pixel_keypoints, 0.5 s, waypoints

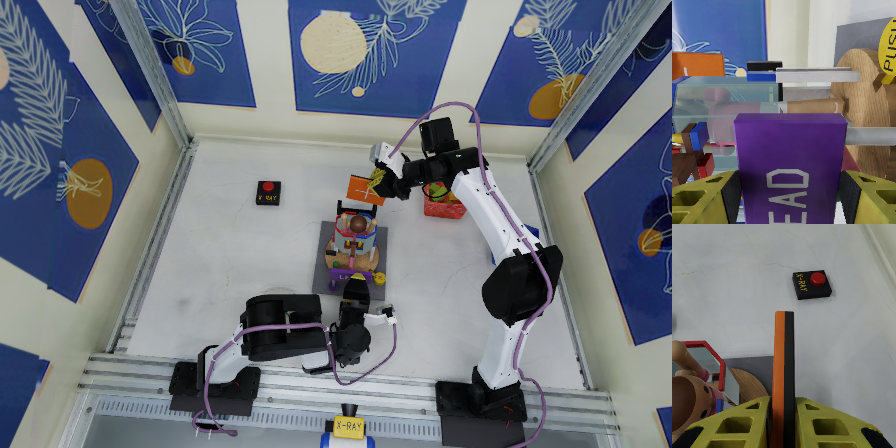R 83 -96 878, -79 12 60, 21 -87 44, 10. L 54 142 921, 16 -82 56, -3 56 83, 50. Camera 946, 2 -52 -85

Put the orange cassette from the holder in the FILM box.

R617456436569449465574440458 L513665489518604496522583484
